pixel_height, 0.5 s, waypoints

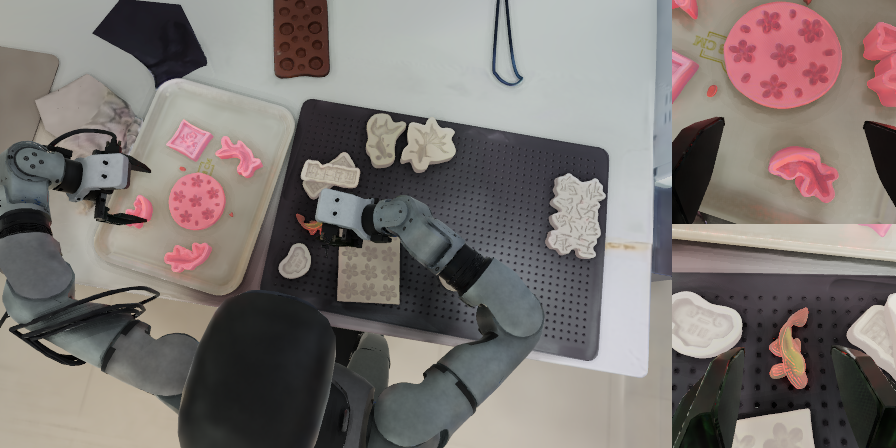R -19 712 161, -71 69 12, 18 2 98, 47. L -323 693 203, 58 82 -1, 0 -2 -100, 81. Camera 774, 0 98 22, 100 0 0

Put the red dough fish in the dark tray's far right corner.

R328221059500504498501 L142195080500500501501
